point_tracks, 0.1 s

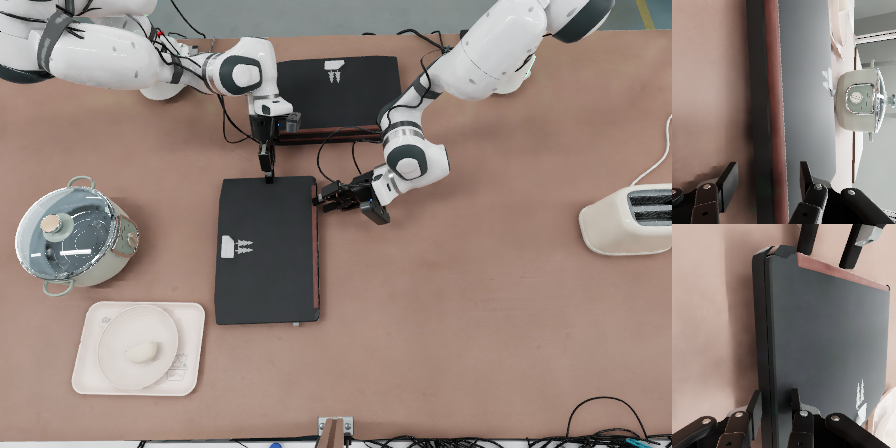R -184 -129 1117, 3 91 41, 1 41 -91, 29. L -42 -52 1094, -87 30 38, -47 -29 -84, 57. Camera 1052, -2 -34 -94
0: (265.5, 134.5, 1.069)
1: (271.2, 175.2, 1.140)
2: (268.7, 180.4, 1.095)
10: (360.0, 190.4, 1.048)
11: (313.3, 200.3, 1.062)
12: (327.4, 209.6, 1.126)

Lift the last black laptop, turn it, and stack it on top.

0: (266.4, 136.0, 1.069)
1: (271.2, 178.2, 1.126)
2: (270.1, 180.3, 1.108)
